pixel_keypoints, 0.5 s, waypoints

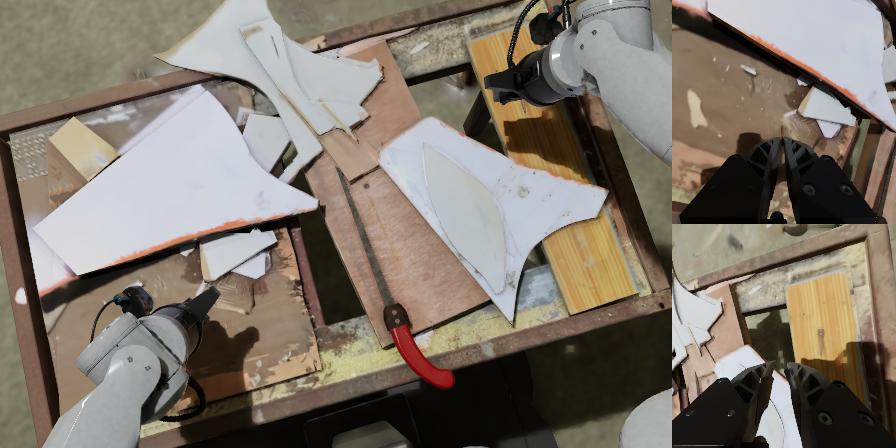R 244 -179 1054, -26 5 97, 96 -6 26, 17. L -200 128 1031, 5 -11 99, 71 -69 -11, 2. Camera 1100, 0 -21 -98

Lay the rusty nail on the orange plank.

R681374451600393428622397444 L322655485388601462380609470
